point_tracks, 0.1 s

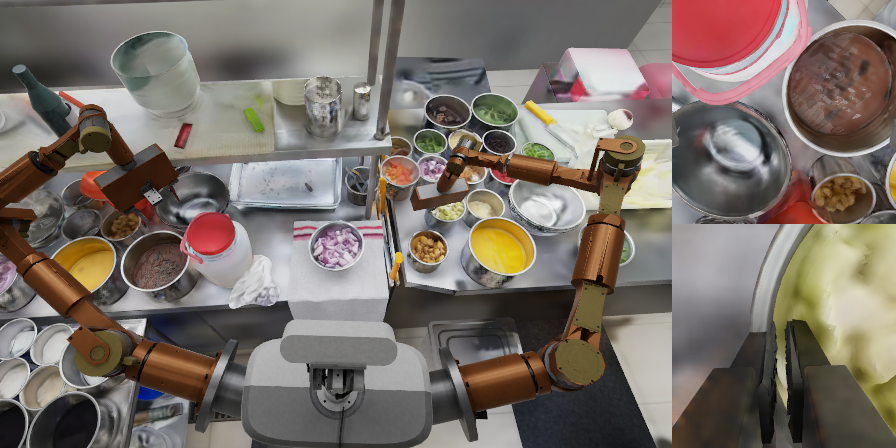R 310 -50 1252, 0 36 93, 98 -20 8, 3. L -448 -43 975, 9 59 80, -72 59 -36, 83. Camera 1154, 0 -51 -86
0: (440.1, 192.9, 1.140)
1: (427.5, 209.4, 1.251)
2: (434.1, 208.1, 1.253)
10: (135.7, 174.4, 0.879)
11: (141.5, 219.2, 0.956)
12: (177.4, 195.7, 0.993)

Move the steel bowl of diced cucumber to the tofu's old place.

0: (440.7, 192.9, 1.139)
1: (428.2, 209.3, 1.251)
2: (434.1, 208.1, 1.252)
10: (137.0, 175.2, 0.880)
11: (142.6, 219.8, 0.958)
12: (178.7, 196.2, 0.995)
